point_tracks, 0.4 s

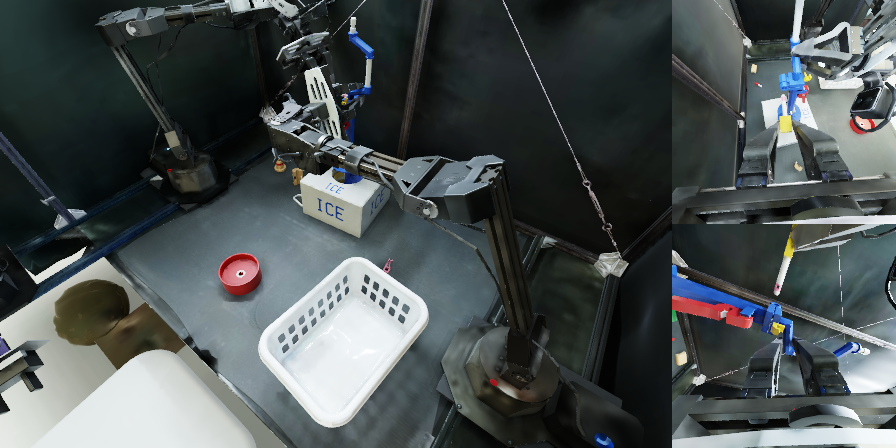R 51 -277 678, 65 -55 52, -27 -81 -52, 12. L -17 -327 766, 58 81 7, -67 53 -52, 17. Camera 654, 0 -68 -73
0: (321.6, 113.2, 0.615)
1: (361.8, 99.9, 0.686)
2: (358.3, 84.1, 0.669)
10: (298.8, 43.3, 0.757)
11: (323.4, 88.6, 0.756)
12: (334.1, 83.8, 0.775)

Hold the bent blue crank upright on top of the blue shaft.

0: (321.7, 114.1, 0.616)
1: (361.2, 97.5, 0.684)
2: (359.0, 87.8, 0.674)
10: (298.8, 42.9, 0.751)
11: (326.3, 87.3, 0.755)
12: (332.1, 84.7, 0.765)
